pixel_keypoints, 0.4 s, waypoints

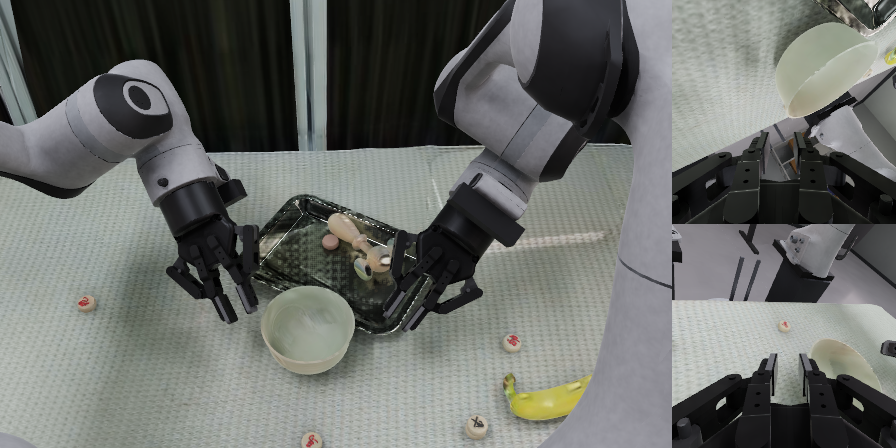R 84 108 883, -60 79 -12, -79 -61 -1, 21. L -124 99 891, 43 89 -12, 86 -45 -26, 23. Camera 816, 0 -68 -73

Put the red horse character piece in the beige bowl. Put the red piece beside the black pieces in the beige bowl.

R674497430663633506613611502 L420575347471702427417707432
